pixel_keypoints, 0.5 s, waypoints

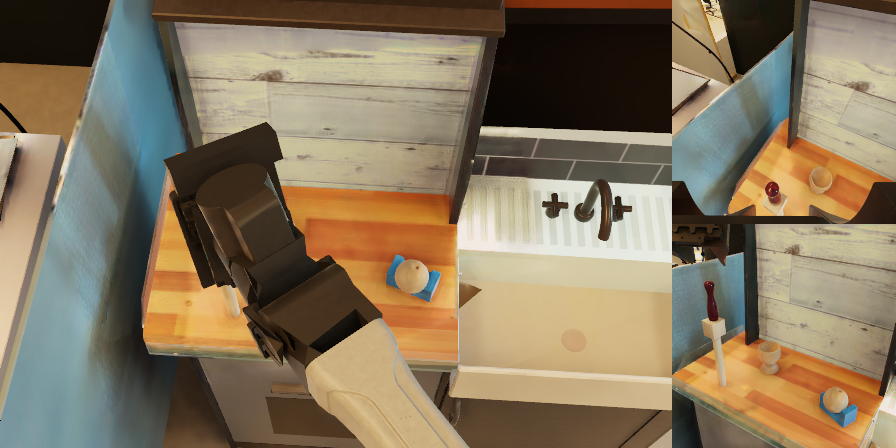R -104 9 856, -37 -42 83, 90 -37 22, 46. Camera 1017, 0 -48 -88

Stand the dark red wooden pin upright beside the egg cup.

R418620522355559524419520524
